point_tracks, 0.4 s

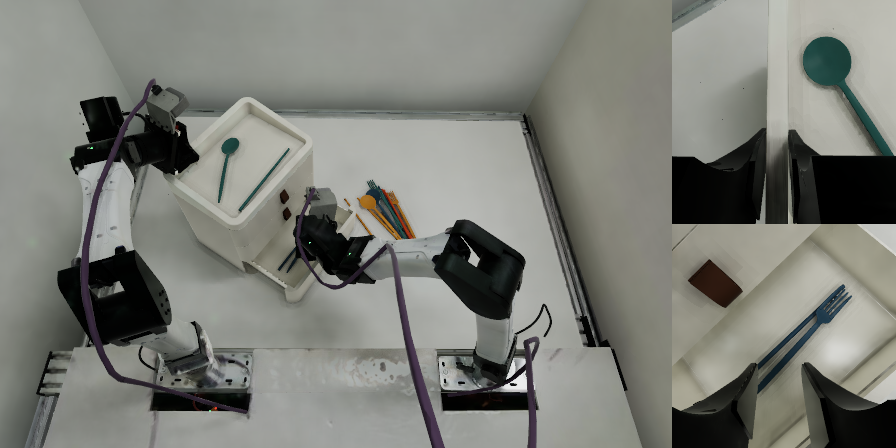R -70 35 996, -36 -38 85, 93 -12 34, 33. L -307 -151 886, 48 -35 81, 83 48 -28, 16. Camera 964, 2 -50 -87
0: (323.2, 261.6, 0.894)
1: (295.6, 240.2, 0.987)
2: (317.1, 237.3, 1.005)
10: (142.2, 165.9, 0.789)
11: (196.8, 156.1, 0.881)
12: (184.3, 148.7, 0.891)

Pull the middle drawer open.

0: (334.1, 254.7, 0.899)
1: (292.6, 234.5, 0.964)
2: (311.5, 223.4, 0.987)
10: (142.3, 165.9, 0.789)
11: (194.0, 154.5, 0.883)
12: (187.1, 150.4, 0.889)
